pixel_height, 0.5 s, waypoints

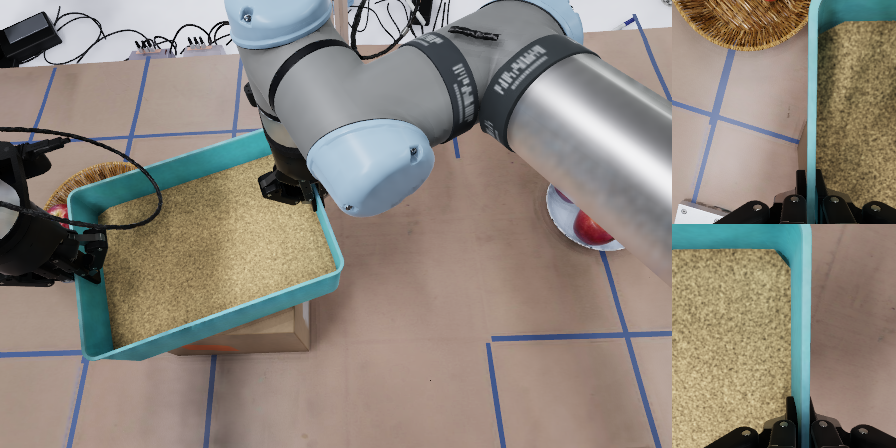R -57 526 273, 0 100 0, 94 1 33, 7. L -353 526 170, 0 100 -1, 94 0 33, 8. Camera 797, -5 91 41, 100 6 0

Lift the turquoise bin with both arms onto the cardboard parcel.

R316201265500500500493 L089276268501500501492
